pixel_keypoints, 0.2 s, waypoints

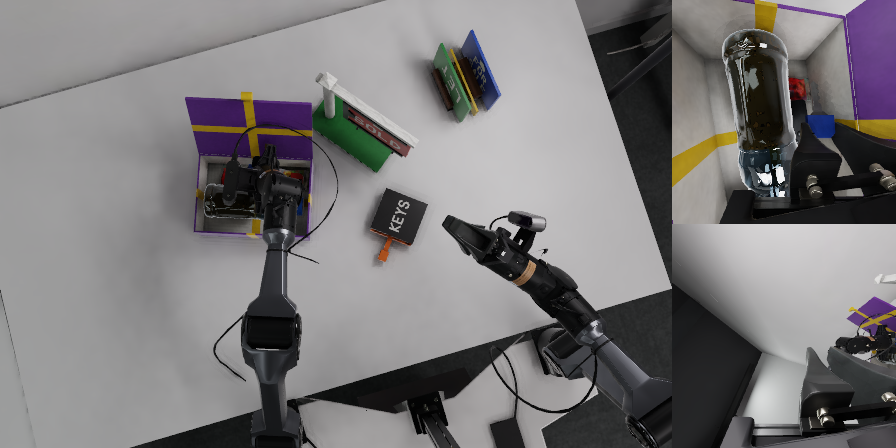R 190 1 1091, -82 -50 -27, -22 -16 96, 20. L -166 -104 1424, -31 -21 93, 19 -97 -16, 31. Camera 1470, -1 -10 -99

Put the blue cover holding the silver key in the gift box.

R673555500623504498612498502 L434440500424411501419441500
